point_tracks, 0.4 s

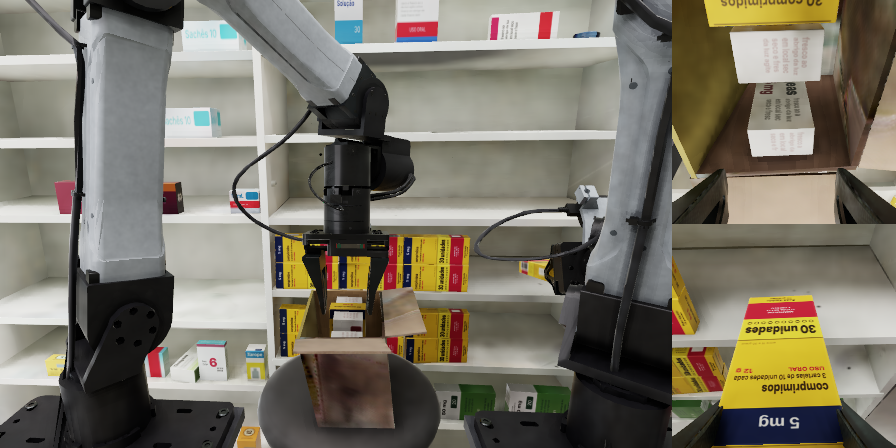R 339 72 570, 6 19 98, 100 1 -6, 49. L 13 98 487, 0 100 5, 100 1 -8, 54. Camera 368, -1 -97 -24
0: (621.8, 266.4, 0.453)
1: (543.5, 272.4, 0.572)
2: (592.0, 273.4, 0.568)
10: (346.9, 206.2, 0.480)
11: (376.2, 303.1, 0.484)
12: (317.0, 301.6, 0.490)

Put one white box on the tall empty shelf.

0: (619.5, 258.4, 0.480)
1: (546.8, 255.0, 0.602)
2: (592.2, 254.0, 0.597)
10: (348.9, 225.9, 0.485)
11: (378.0, 320.5, 0.491)
12: (323.0, 320.4, 0.495)
